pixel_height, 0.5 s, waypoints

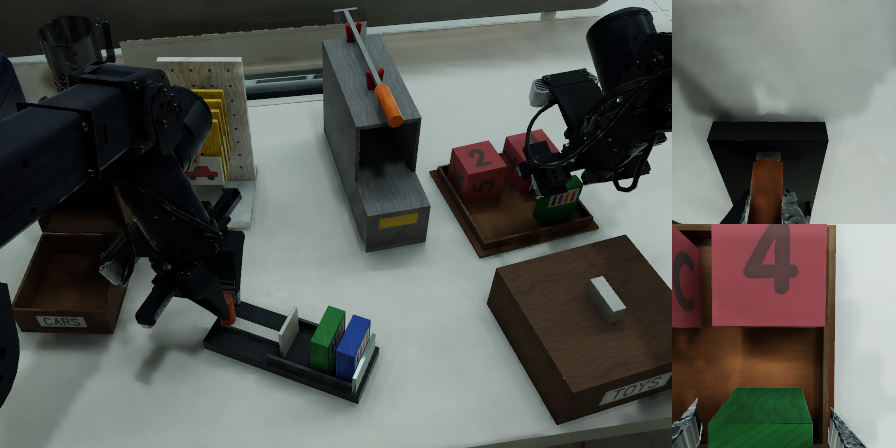R 260 543 569, -12 92 38, 96 1 29, 59. L -109 555 408, 30 95 -12, 37 0 93, 15. Camera 602, 0 73 68, 100 0 0

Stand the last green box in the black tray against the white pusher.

R561185055501500500499 L226304047500500500492
